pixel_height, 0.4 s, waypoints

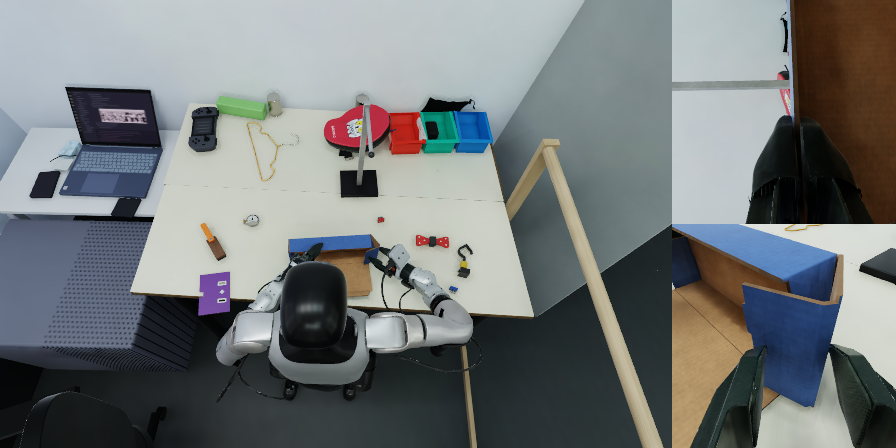R 125 1010 471, -74 26 62, 64 0 77, 36. L -41 971 476, 65 1 76, 0 100 -2, 2. Camera 1072, 1 87 49, 100 -1 0

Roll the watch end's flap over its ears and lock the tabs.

R369254058499506500499 L320247100500500500498
